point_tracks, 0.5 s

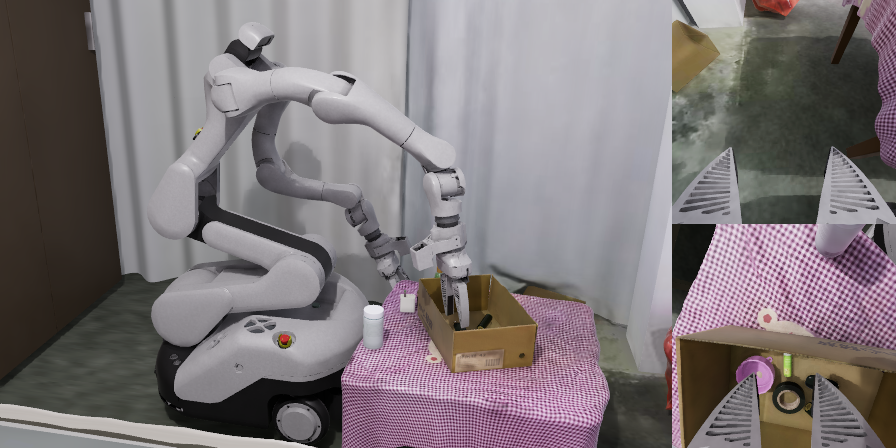R 297 226 1694, 15 95 29, -28 -24 93, 73. L 245 248 2301, 49 85 19, -25 35 -90, 119. Base. Camera 878, 0 -94 -34
0: (452.0, 270.5, 1.659)
1: (465.3, 322.6, 1.651)
2: (448.5, 309.0, 1.737)
10: (392.2, 268.0, 2.277)
11: (406.0, 307.5, 2.238)
12: (412.4, 289.0, 2.363)
base: (0.000, 0.000, 0.000)

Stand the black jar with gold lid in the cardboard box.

0: (450.8, 270.8, 1.659)
1: (463.9, 323.1, 1.649)
2: (447.0, 309.2, 1.737)
10: (392.2, 268.0, 2.278)
11: (405.9, 307.5, 2.238)
12: (412.3, 289.0, 2.363)
